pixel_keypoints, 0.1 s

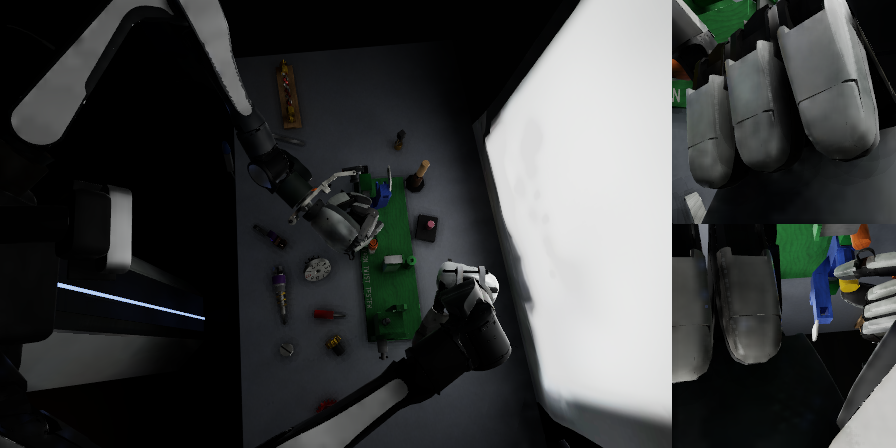R 173 175 691, -54 47 70, -47 52 -71, 90, tips 28 132 69, 31 13 79, 22 72 5, 35 72 -11, 50 70 -24. L 77 -20 820, 44 4 90, 45 86 -25, 35, tips 36 -102 73, 37 -41 74, 19 -71 12, 34 -70 -2, 41 -78 -26. Camera 866, 0 -29 -96

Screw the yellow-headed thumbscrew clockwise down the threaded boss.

R651613500605615503586683497t500500500i500501500 L515486496545501499528467498i500500500
